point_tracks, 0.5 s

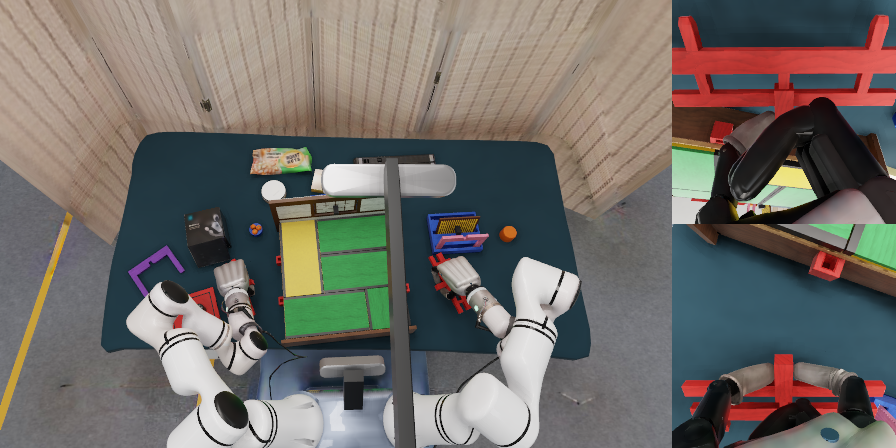R 291 174 1209, -15 42 90, -41 -85 33, 14, tips 14 96 114, 4 115 148, -8 77 94, -25 82 77, -43 75 77. L -242 166 1204, 45 20 87, -40 -83 40, 14, tips 17 97 112, 44 111 139, 34 76 79, 51 74 70, 61 80 51. Camera 1238, 1 -40 -92
0: (457.5, 272.6, 1.101)
1: (443.2, 291.7, 1.203)
2: (437.2, 280.7, 1.214)
3: (0.014, 0.096, 0.114)
4: (0.004, 0.115, 0.148)
5: (-0.008, 0.077, 0.094)
6: (-0.025, 0.082, 0.077)
7: (-0.043, 0.075, 0.077)
10: (219.5, 279.9, 1.100)
11: (247.2, 278.1, 1.211)
12: (251.1, 289.0, 1.197)
13: (0.017, 0.097, 0.112)
14: (0.044, 0.111, 0.139)
15: (0.034, 0.076, 0.079)
16: (0.051, 0.074, 0.070)
17: (0.061, 0.080, 0.051)

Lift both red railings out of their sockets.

0: (451.5, 283.5, 1.126)
1: (445.1, 296.7, 1.234)
2: (441.4, 290.6, 1.241)
4: (0.004, 0.114, 0.148)
10: (227.3, 281.7, 1.125)
11: (246.4, 284.5, 1.240)
12: (249.0, 290.6, 1.233)
